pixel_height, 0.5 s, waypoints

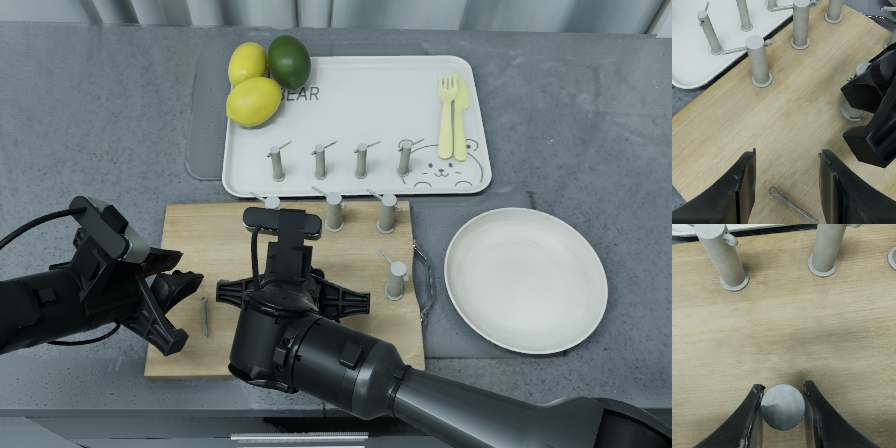R -47 630 295, 2 81 59, 100 3 -6, 19. L -162 565 278, 53 66 53, 70 1 -72, 29. Camera 705, 0 86 51, 100 1 0

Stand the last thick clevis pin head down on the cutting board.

R304275074508501494481 L181272140500500500501
